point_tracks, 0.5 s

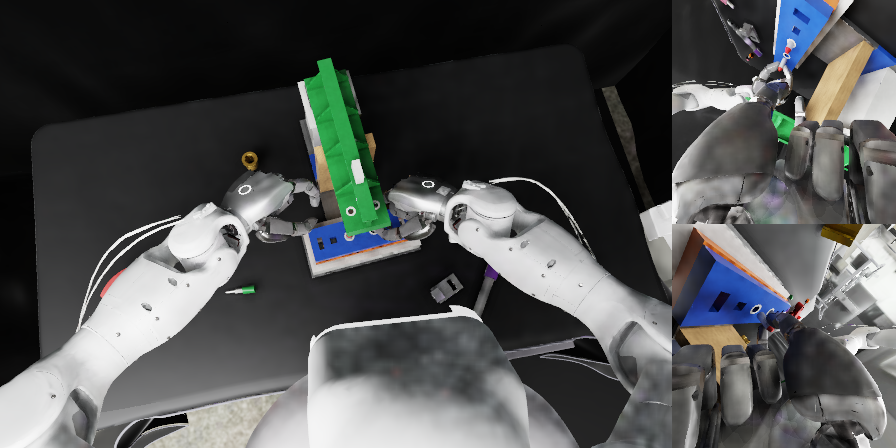R 71 5 1028, -58 46 67, 42 88 -24, 8, tips -38 -88 191, -38 -104 192, -22 -78 94, -2 -80 88, 17 -86 79. L -38 -21 964, 61 17 77, 11 -99 13, 19, tips -49 82 188, -48 109 189, -27 82 91, -7 83 86, 12 89 76. Camera 1101, 0 -23 -97
0: (418.6, 194.4, 0.948)
1: (371.1, 220.2, 1.032)
2: (377.7, 233.4, 1.025)
3: (-0.038, -0.088, 0.191)
4: (-0.038, -0.104, 0.192)
5: (-0.022, -0.078, 0.094)
6: (-0.002, -0.080, 0.088)
7: (0.017, -0.086, 0.079)
10: (264.8, 197.2, 0.872)
11: (315.4, 200.8, 0.967)
12: (312.8, 222.7, 0.962)
13: (-0.049, 0.082, 0.188)
14: (-0.048, 0.109, 0.189)
15: (-0.027, 0.082, 0.091)
16: (-0.007, 0.083, 0.086)
17: (0.012, 0.089, 0.076)

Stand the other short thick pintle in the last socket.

0: (418.2, 196.1, 0.953)
1: (372.0, 223.0, 1.036)
2: (376.9, 233.0, 1.031)
10: (264.7, 197.1, 0.871)
11: (315.4, 200.1, 0.967)
12: (312.7, 223.2, 0.961)
13: (-0.049, 0.083, 0.188)
14: (-0.048, 0.108, 0.189)
